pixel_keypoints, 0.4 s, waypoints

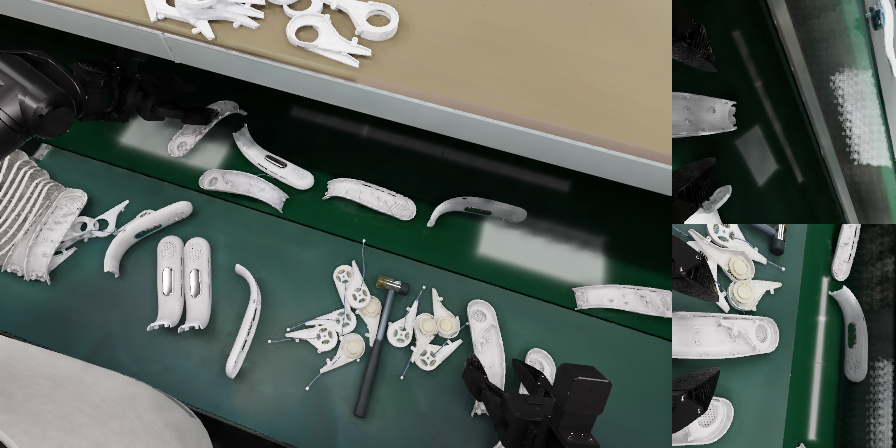R 265 228 666, 1 -30 95, 99 14 3, 67. L -282 -272 870, 58 -20 79, 66 69 -30, 85. Camera 759, 0 -40 -91

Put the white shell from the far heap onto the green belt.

R684782522637702519668708518 L323312501388339499359294501
